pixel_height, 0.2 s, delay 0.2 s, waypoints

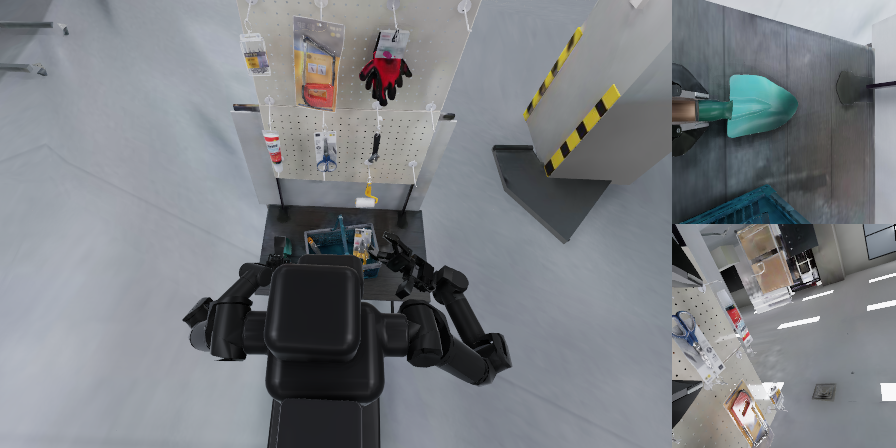R 155 1031 525, -80 -39 45, 49 -86 14, 79. L -198 1441 631, 2 83 56, 100 0 -4, 19. Camera 1475, 2 87 50, 100 -2 0

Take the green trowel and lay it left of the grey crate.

R377241443500499499501 L285262023500500500481
